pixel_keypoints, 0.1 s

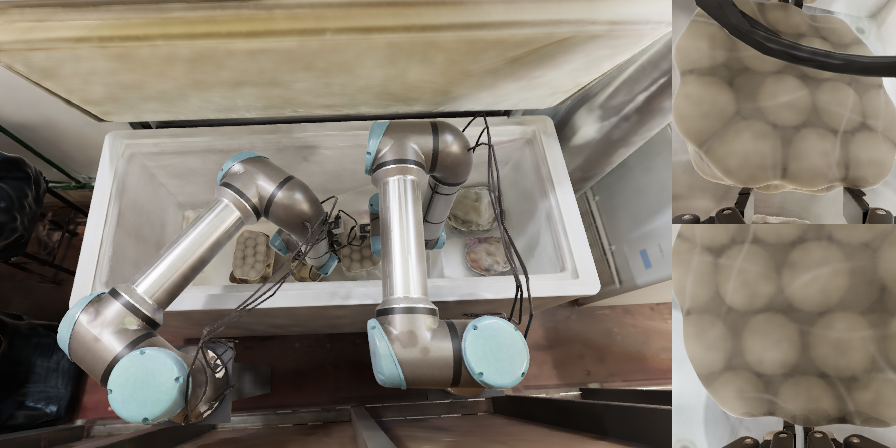R 178 96 1463, 13 52 84, -2 -85 53, 7. L 10 110 1478, 41 55 72, -2 80 -60, 68. Camera 1529, -1 -36 -93

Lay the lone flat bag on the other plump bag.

R539513494540540497540534493 L485515492499555492500525492
